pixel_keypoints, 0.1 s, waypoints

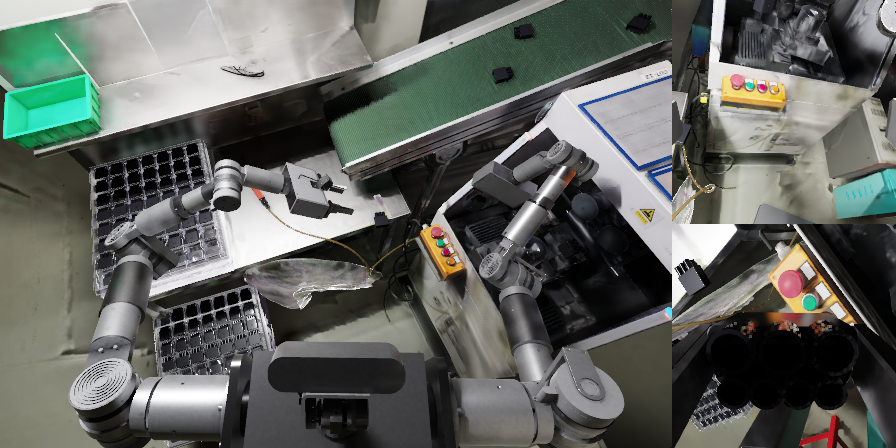R 441 -71 1139, -31 34 89, 89 44 14, 50. L 20 -61 944, 86 18 48, 26 66 -71, 80. Camera 1275, -2 -44 -90

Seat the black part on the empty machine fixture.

R692443488664464500671473488 L466449503513482503502448503
